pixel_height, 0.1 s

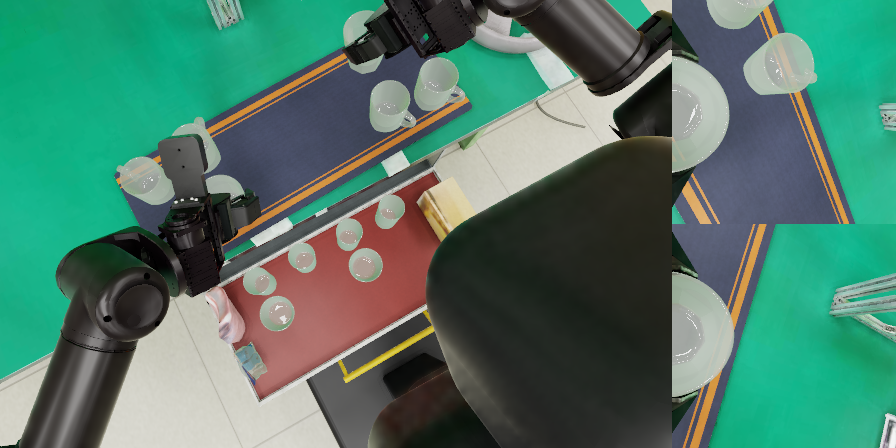R 47 669 460, -43 82 38, 66 0 75, 78. L -190 704 185, -8 82 57, 99 -1 14, 78. Camera 828, 0 98 20, 100 0 0

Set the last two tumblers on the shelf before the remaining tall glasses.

R364038161501501501489 L222198126501500500489
